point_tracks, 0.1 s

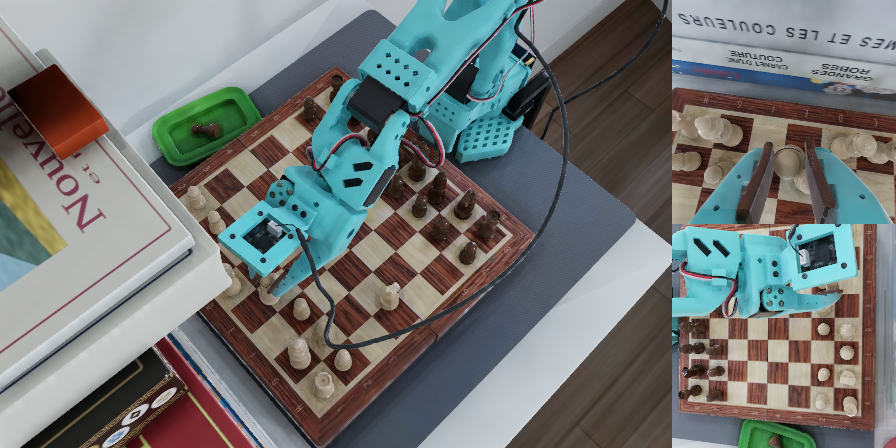R -60 37 501, -50 80 32, -76 -59 27, 11. Camera 573, 0 -44 -90
0: (336.7, 144.2, 0.462)
1: (275.8, 282.1, 0.496)
2: (247.3, 258.4, 0.505)

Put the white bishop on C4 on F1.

0: (332.9, 182.7, 0.471)
1: (271.5, 313.7, 0.506)
2: (252.9, 299.1, 0.511)
